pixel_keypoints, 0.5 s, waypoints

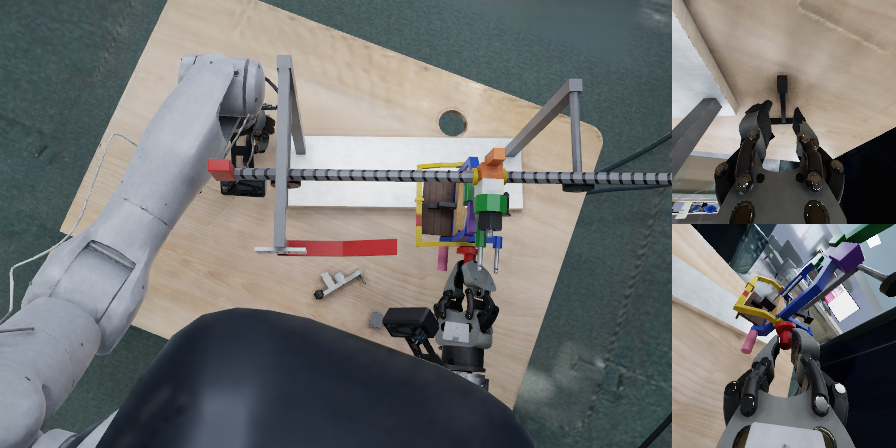R 186 60 930, 10 -97 21, 70 -8 -71, 16. L -148 -149 1100, 1 13 99, -100 -5 1, 26. Camera 1092, 0 -16 -99

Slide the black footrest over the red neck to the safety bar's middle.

R627692500625564494637563506 L404338514408370512420371513
